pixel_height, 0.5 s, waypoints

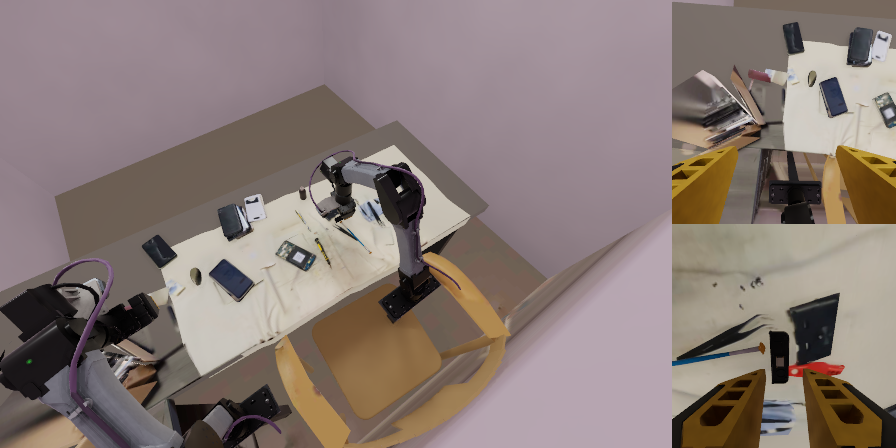R 25 905 608, -1 100 1, -48 -2 88, 31. L -453 629 141, -27 88 38, 80 -1 59, 93. Camera 939, 0 85 52, 100 0 0

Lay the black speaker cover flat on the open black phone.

R343215014498502498498 L123322310
